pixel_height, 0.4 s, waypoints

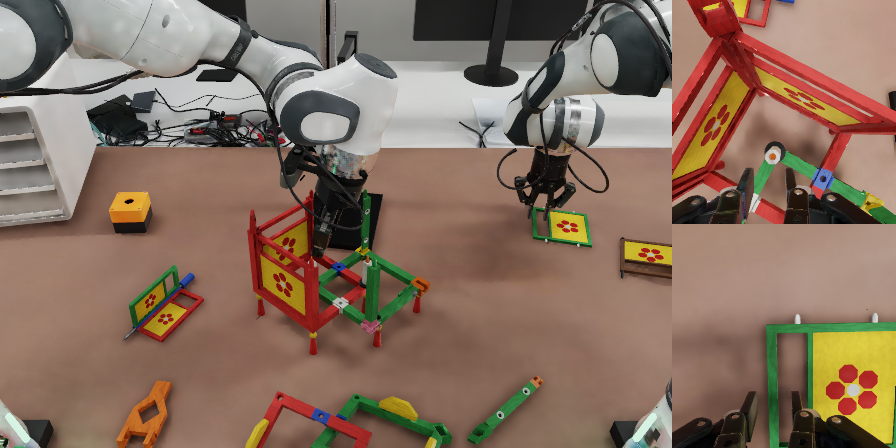R 482 785 1123, 1 100 -1, 97 -1 -24, 28. L -21 645 822, -26 97 5, 23 1 97, 26. Camera 817, 0 59 81, 100 -1 0

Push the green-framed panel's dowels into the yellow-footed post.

R536219016502500502499 L322245171500501499501
